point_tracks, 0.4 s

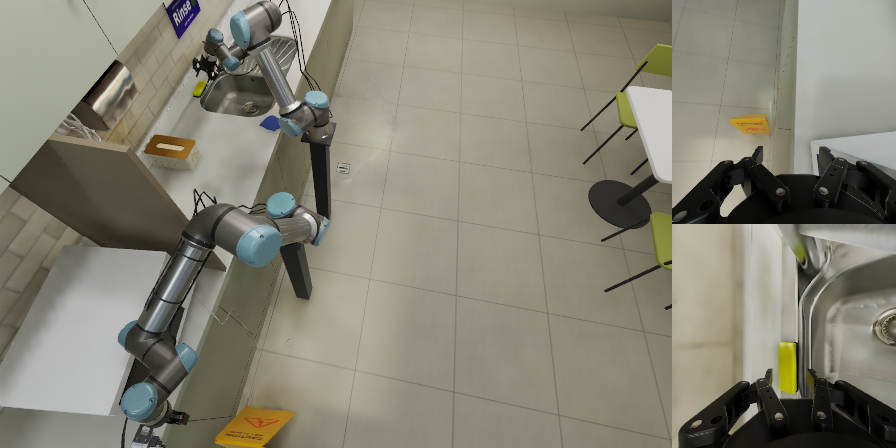R -751 -824 1842, -52 32 79, 83 40 38, 58. L -528 604 1013, -20 60 78, -97 -22 -8, 88. Camera 1293, 0 -49 -87
0: (207.5, 63.0, 1.748)
1: (196.1, 74.2, 1.827)
2: (209.8, 82.1, 1.857)
10: (157.1, 412.7, 0.920)
11: (148.4, 415.4, 1.009)
12: (183.6, 421.3, 1.017)

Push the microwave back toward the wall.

0: (207.5, 63.0, 1.748)
1: (196.1, 74.2, 1.828)
2: (209.8, 82.1, 1.858)
10: (155.4, 412.5, 0.922)
11: (146.8, 415.2, 1.011)
12: (181.8, 421.1, 1.019)
